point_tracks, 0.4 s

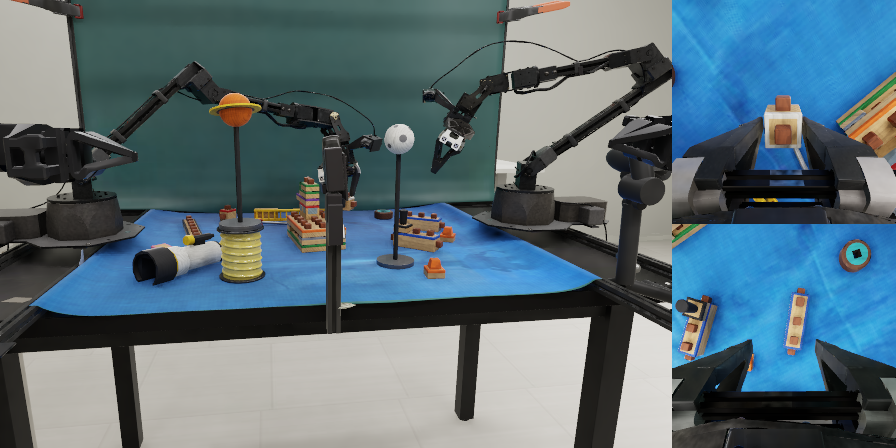R 238 -138 1110, -48 81 34, 29 -23 93, 56. L 26 -56 1178, 21 97 9, -45 18 -88, 31. Camera 274, 0 -98 -22
0: (465.1, 121.4, 1.068)
1: (434.6, 167.7, 1.074)
2: (437.3, 164.2, 1.145)
10: (336.3, 154.7, 1.167)
11: (341.8, 203.0, 1.156)
12: (350.5, 200.3, 1.200)

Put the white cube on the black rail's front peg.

0: (465.1, 121.3, 1.068)
1: (434.5, 167.6, 1.074)
2: (437.4, 164.1, 1.145)
10: (313.7, 134.6, 1.186)
11: (318.7, 181.9, 1.180)
12: (328.0, 180.2, 1.213)
